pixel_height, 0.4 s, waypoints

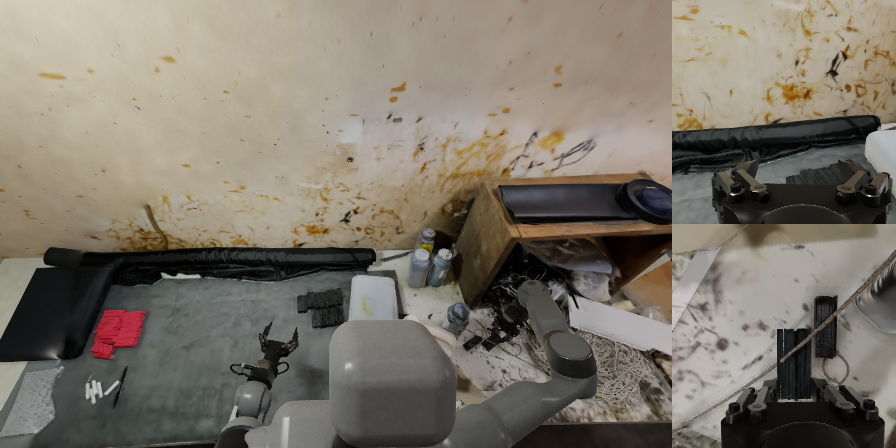R 636 1297 564, -6 100 -6, -55 1 83, 36. L -171 1131 536, 16 30 94, 98 2 -18, 89. Camera 1359, 1 75 67, 100 -1 0

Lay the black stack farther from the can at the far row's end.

R498319219502500501464 L304318241489518503495
